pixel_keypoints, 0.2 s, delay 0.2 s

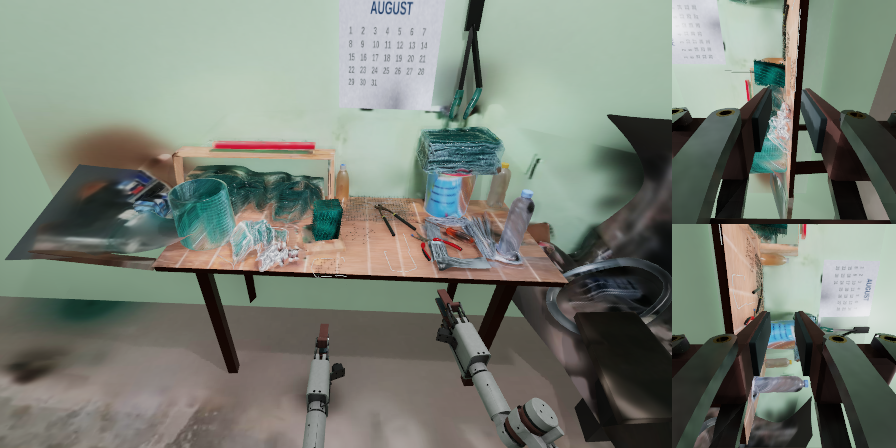R 272 191 821, -11 -56 82, 0 -82 -57, 22. L -30 283 825, 5 -49 87, 0 87 49, 27. Base. Camera 754, 0 -83 -56

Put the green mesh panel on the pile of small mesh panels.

R625671500604620503607600497 L484726500489672498488656502 B520503500
